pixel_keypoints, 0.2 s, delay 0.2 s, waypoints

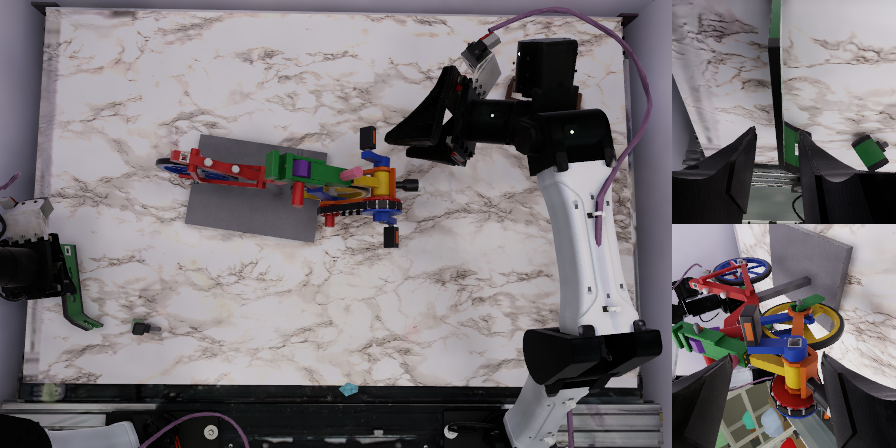R 102 -121 661, -82 -18 54, 52 15 84, 73. L -476 109 786, -1 9 100, 99 -15 2, 30. Camera 853, 1 -8 -100

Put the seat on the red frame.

R652387500556361497583390503 L179601501233592501221595502
